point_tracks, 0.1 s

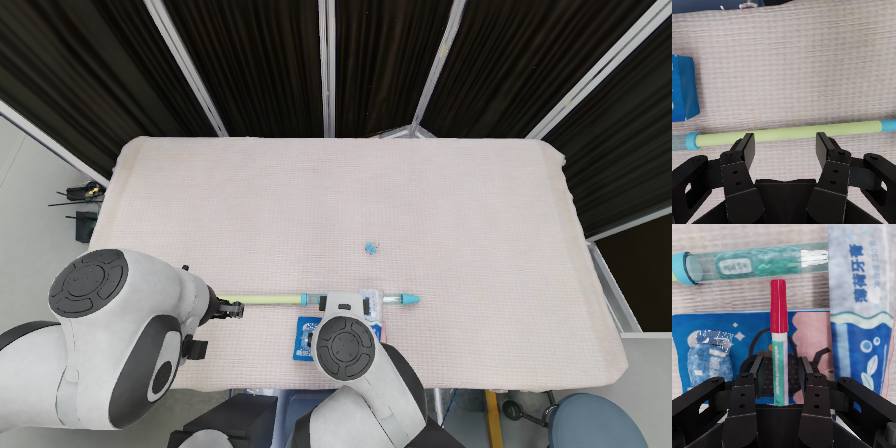R 9 264 630, 0 37 93, 100 7 -2, 32. L -238 177 574, 0 37 93, -100 -6 2, 55. Camera 749, 0 -37 -93
0: (341.3, 343.0, 0.519)
1: (328.6, 340.9, 0.631)
2: (351.6, 342.8, 0.630)
10: (191.7, 304.5, 0.462)
11: (201.5, 309.6, 0.574)
12: (237.6, 312.1, 0.573)

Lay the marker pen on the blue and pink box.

0: (342.4, 344.2, 0.472)
1: (328.7, 342.0, 0.584)
2: (353.5, 343.9, 0.583)
10: (191.6, 304.4, 0.462)
11: (201.4, 309.4, 0.574)
12: (237.8, 312.0, 0.573)
